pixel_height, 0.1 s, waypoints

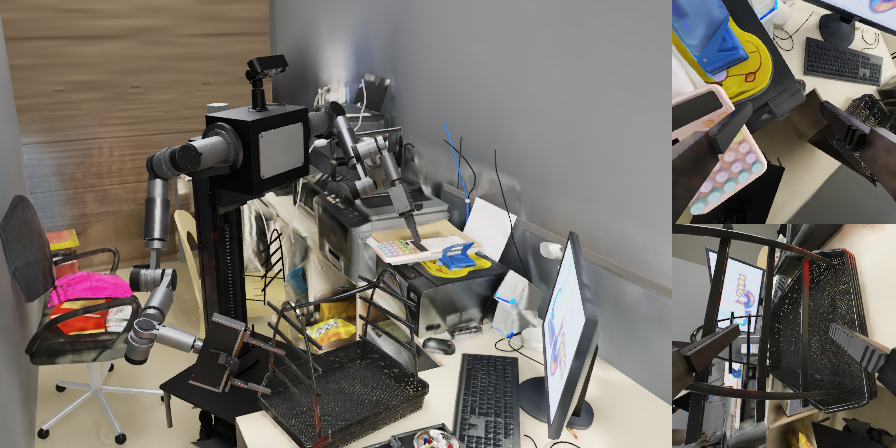R -147 812 1229, 93 36 -2, -35 91 -24, 92. L 245 680 1726, 35 88 -30, -19 -25 -95, 70. Camera 964, 0 34 94, 100 0 0

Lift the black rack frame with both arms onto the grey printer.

R272371152500500501500 L394261256472535517499
